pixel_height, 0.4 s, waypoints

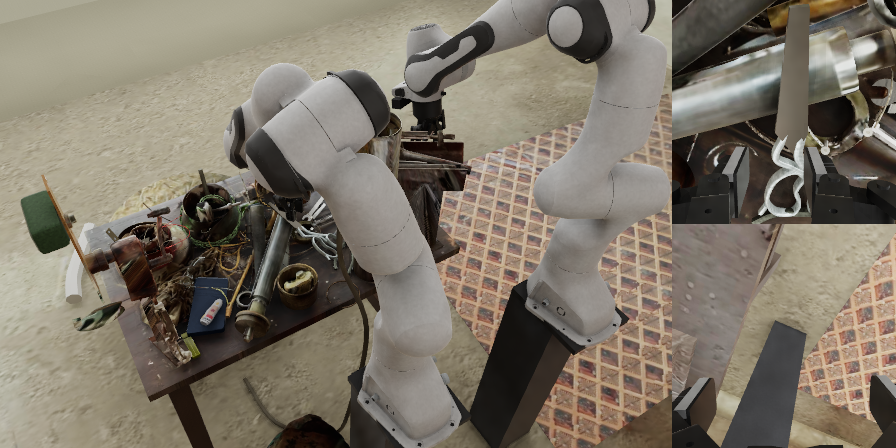R 242 1023 1224, 12 96 -26, 59 14 80, 85. L -110 1031 1017, 5 99 -14, 46 10 88, 31. Camera 1150, -1 73 68, 100 1 0

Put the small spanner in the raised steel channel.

R407159086485446538500 L294210119500499501500
